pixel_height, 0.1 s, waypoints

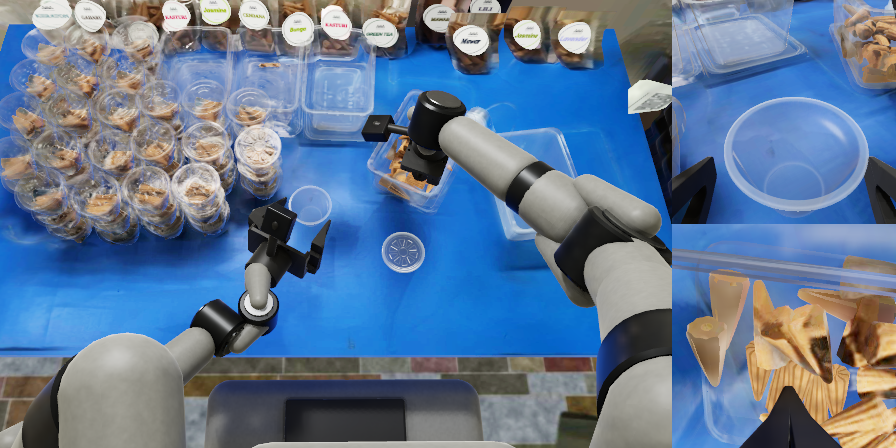R 162 845 467, -2 100 -6, 37 6 93, 0. L -35 836 388, 46 23 86, 88 1 -48, 80. Camera 869, 2 91 41, 100 -2 0

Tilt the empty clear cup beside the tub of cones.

R417182014499500500500 L309213029500500499495
